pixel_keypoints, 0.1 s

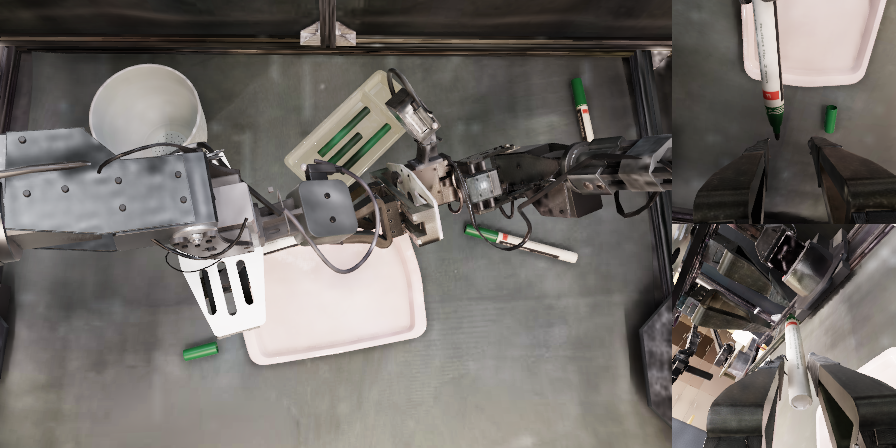R -17 6 591, -95 29 -12, -22 -32 92, 13. L -109 40 561, -6 27 96, 28 93 -24, 27. Camera 703, 1 -25 -97

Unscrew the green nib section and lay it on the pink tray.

R590460500486514510482505490 L379504512404587509392514511
